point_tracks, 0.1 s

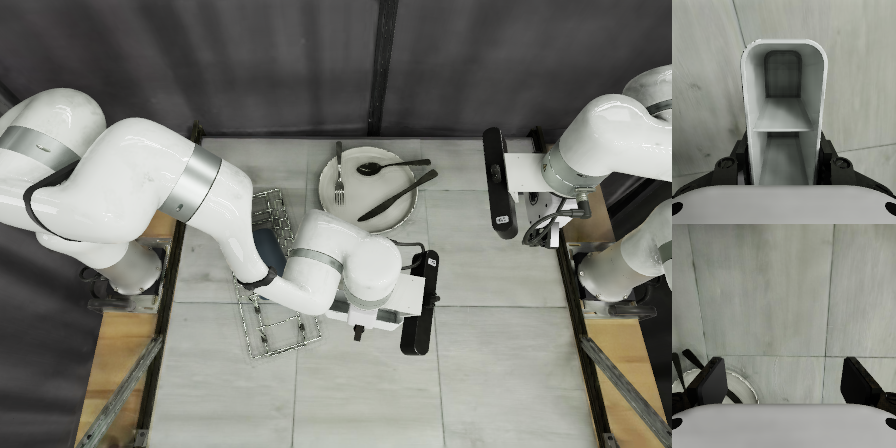R 340 -11 770, 4 37 93, -2 93 -37, 89. L 51 165 837, 0 40 91, -20 90 -40, 44. Camera 984, 0 -41 -91
0: (554.7, 187.3, 0.659)
1: (521.7, 190.4, 0.790)
2: (530.7, 246.5, 0.750)
10: (366.2, 293.2, 0.727)
11: (359.3, 325.5, 0.824)
12: (365.3, 293.2, 0.849)

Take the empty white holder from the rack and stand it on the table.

10: (379.2, 330.1, 0.717)
11: (372.3, 347.0, 0.823)
12: (374.9, 336.8, 0.830)
